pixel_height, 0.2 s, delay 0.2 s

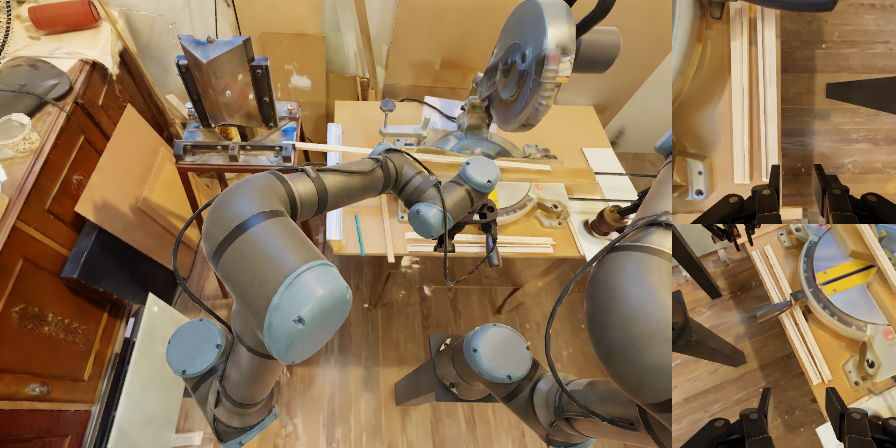R 648 693 404, -38 91 16, 40 0 91, 48. L 286 876 439, 0 100 0, 0 0 -100, 31. Camera 978, 1 87 49, 100 -2 0

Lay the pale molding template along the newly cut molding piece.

R623221285500500500499 L436244137500500500499
